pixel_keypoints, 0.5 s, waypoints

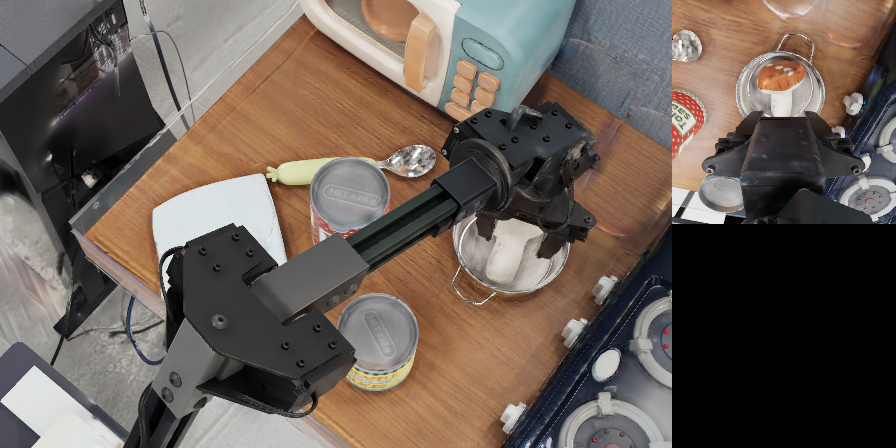R 149 5 851, 1 41 91, 93 33 -15, 38. Camera 852, 0 -42 -91

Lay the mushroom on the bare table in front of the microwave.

R692444560641523551700554552
